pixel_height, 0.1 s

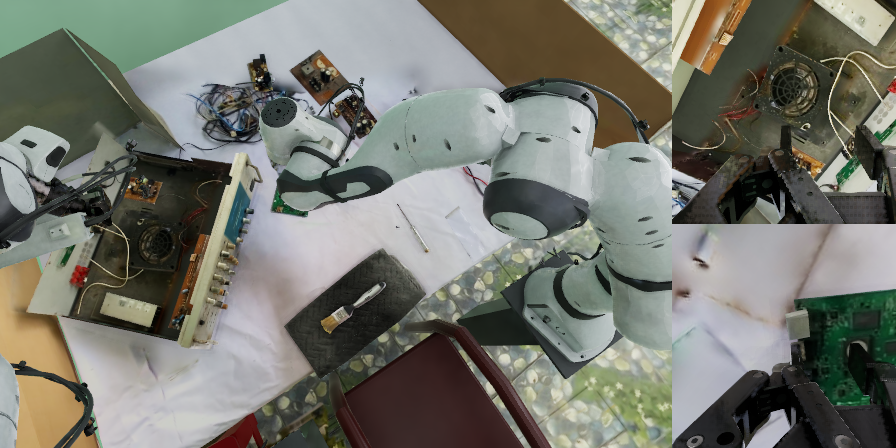R -106 959 402, 0 100 -3, -27 -3 -96, 39. L -445 680 215, 0 100 0, -93 0 -36, 49. Camera 972, 0 95 30, 100 0 0

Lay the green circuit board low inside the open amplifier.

R295193013500499500501 L092224291500500500501
